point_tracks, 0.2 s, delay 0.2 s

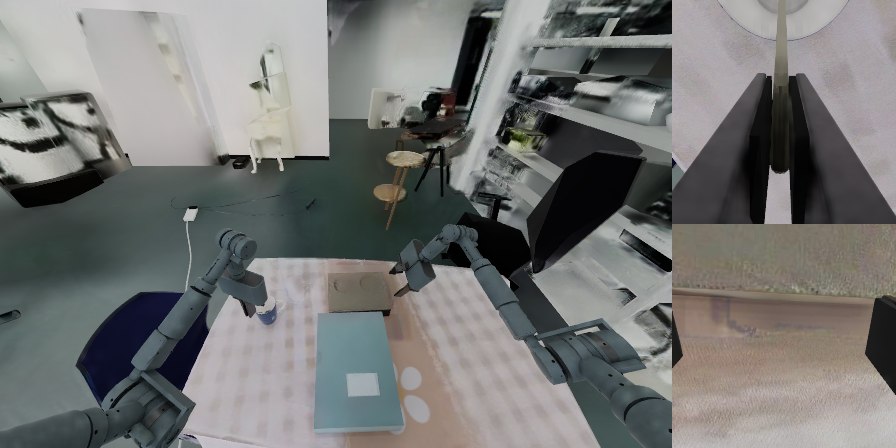R 233 227 882, -35 66 67, -5 -72 69, 88. L -281 287 751, -2 82 57, 93 23 -30, 6. Base. Camera 827, 0 -79 -61
0: (414.2, 266.2, 0.802)
1: (399.6, 296.0, 0.845)
2: (393.1, 270.8, 0.919)
10: (242.5, 287.2, 0.682)
11: (253.7, 312.8, 0.747)
12: (247.1, 310.0, 0.755)
base: (0.000, 0.000, 0.000)

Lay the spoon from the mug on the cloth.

10: (225.9, 282.9, 0.639)
11: (240.9, 307.6, 0.711)
12: (236.7, 304.6, 0.719)
